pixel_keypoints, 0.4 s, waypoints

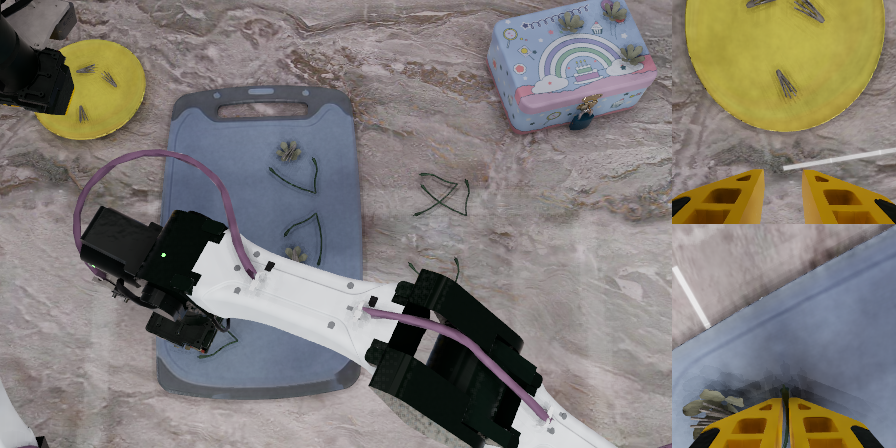R -156 102 876, -11 30 95, 39 -86 32, 3. L -338 -144 892, 4 25 97, 97 20 -10, 19. Camera 871, -2 -36 -93

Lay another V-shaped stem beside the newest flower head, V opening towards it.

R359600500358654498373611502 L198222569250309556225297557
